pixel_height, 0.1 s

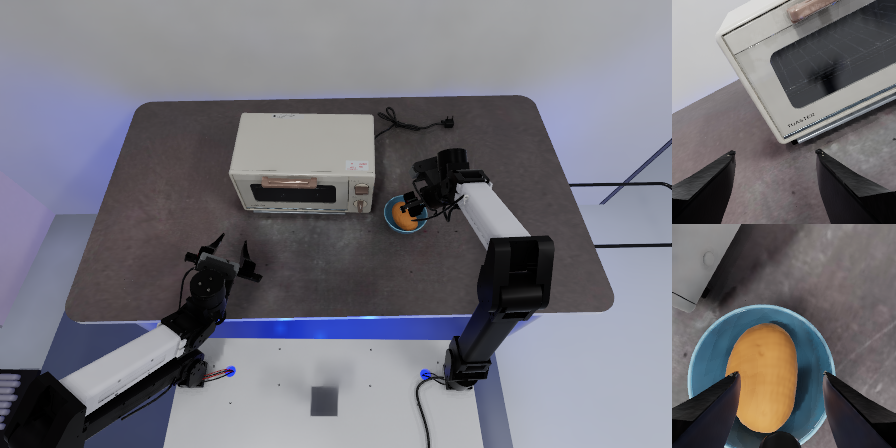R 206 813 538, -28 87 40, 90 10 42, 51. L -252 781 407, 8 20 98, 90 42 -16, 51. Camera 917, -1 86 50, 100 1 0

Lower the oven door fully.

R412205115490499484523 L238235146505501520499
